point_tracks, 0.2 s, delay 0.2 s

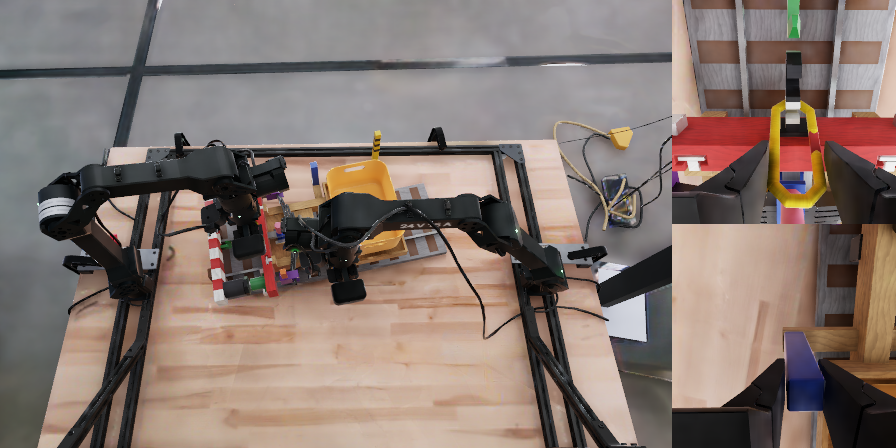R 4 94 931, -8 44 89, -21 -88 42, 16. L -178 11 967, 6 42 91, -22 -88 42, 29. Camera 1017, -1 -43 -90
0: (343.3, 246.2, 0.824)
1: (339.9, 277.5, 0.923)
2: (336.3, 261.4, 0.938)
10: (239.0, 203.6, 0.858)
11: (251.7, 219.2, 0.977)
12: (254.9, 239.3, 0.957)

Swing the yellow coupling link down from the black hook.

0: (342.3, 245.7, 0.823)
1: (337.0, 273.7, 0.926)
2: (335.0, 264.8, 0.934)
10: (225.7, 206.7, 0.856)
11: (242.8, 222.3, 0.974)
12: (245.5, 240.8, 0.955)
